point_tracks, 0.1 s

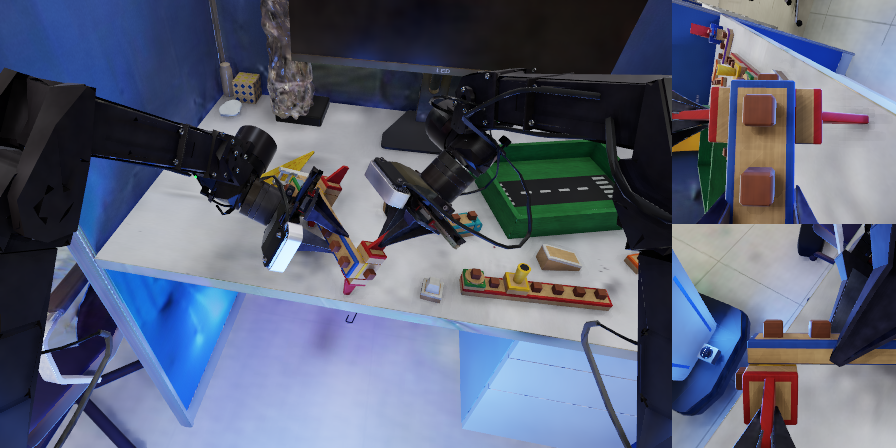R 69 23 592, -65 69 30, -40 -65 65, 5. L 1 23 627, 87 45 17, -48 74 47, 31. Camera 536, 3 -71 -71
0: (447.0, 178.6, 0.556)
1: (389.0, 246.2, 0.584)
2: (380.7, 234.2, 0.600)
10: (264.1, 202.6, 0.606)
11: (328.5, 251.6, 0.639)
12: (344.8, 226.9, 0.615)

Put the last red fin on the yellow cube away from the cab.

0: (447.0, 177.7, 0.555)
1: (392.9, 251.0, 0.576)
2: (376.8, 228.0, 0.607)
10: (263.5, 203.0, 0.604)
11: (332.8, 244.8, 0.631)
12: (339.2, 235.2, 0.621)
